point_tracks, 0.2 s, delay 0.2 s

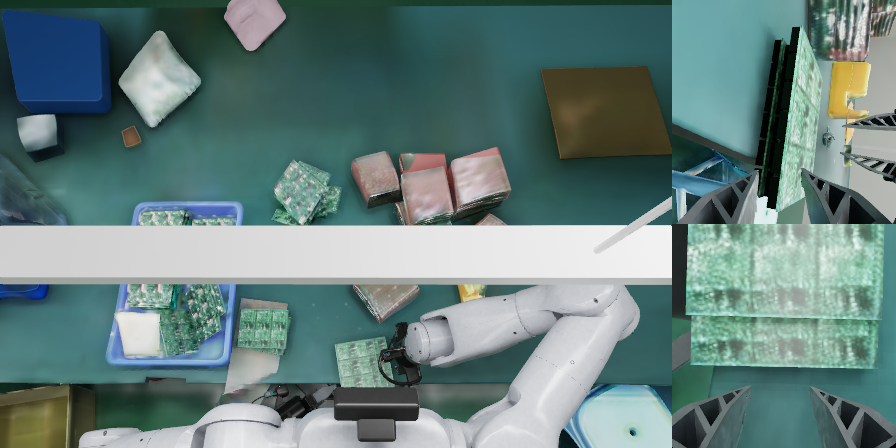R 148 334 1209, -21 39 90, -16 -92 36, 30. L -8 413 1208, 78 -34 53, 31 -53 -79, 23. Camera 1311, -1 -36 -93
0: (412.9, 351.5, 1.101)
1: (397.9, 369.5, 1.200)
2: (393.8, 348.7, 1.218)
10: (292.7, 417.6, 1.145)
11: (335.5, 388.8, 1.191)
12: (330.3, 393.3, 1.225)

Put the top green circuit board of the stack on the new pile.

0: (413.0, 351.5, 1.101)
1: (398.0, 369.4, 1.200)
2: (393.9, 348.8, 1.218)
10: (299.1, 413.4, 1.157)
11: (341.3, 385.0, 1.203)
12: (335.8, 389.7, 1.238)
